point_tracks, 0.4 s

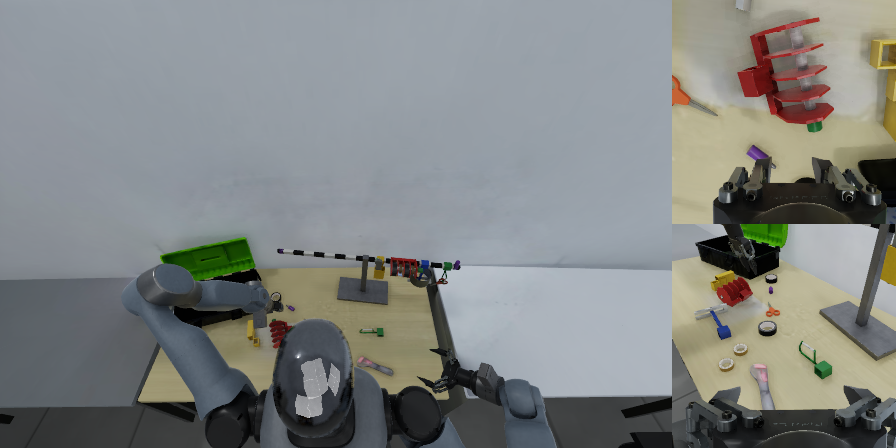R 300 478 960, -65 5 75, 57 -62 54, 103. L -261 384 1233, 9 42 90, -99 15 2, 43. Camera 1242, -3 -68 -74
0: (457.6, 375.5, 0.870)
1: (415.8, 379.4, 0.927)
2: (430.3, 347.7, 0.993)
10: (268.7, 306.9, 1.125)
11: (270.0, 312.0, 1.234)
12: (283.9, 309.9, 1.232)

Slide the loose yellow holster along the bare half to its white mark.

0: (457.6, 375.4, 0.870)
1: (415.8, 379.4, 0.927)
2: (430.3, 347.6, 0.993)
10: (258.7, 311.4, 1.106)
11: (264.4, 313.9, 1.220)
12: (277.8, 315.6, 1.205)
